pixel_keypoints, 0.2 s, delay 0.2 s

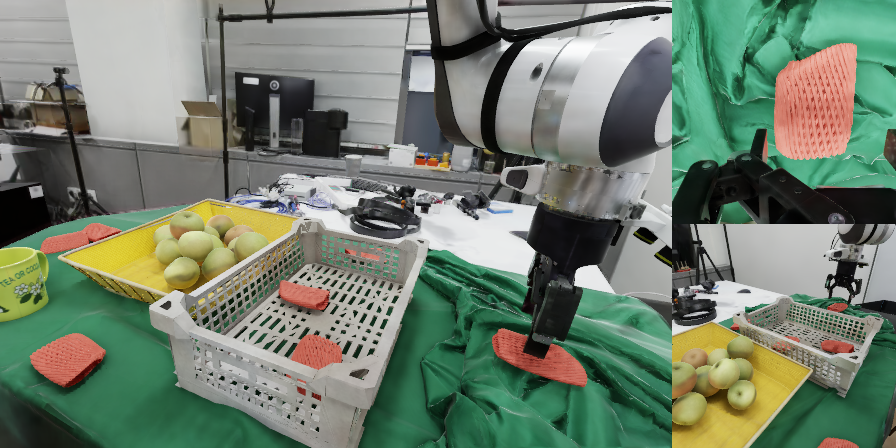R 247 137 414, -8 92 37, -44 30 -84, 86. Camera 357, 5 -94 -34

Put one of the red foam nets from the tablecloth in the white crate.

R723563527693648524699730519
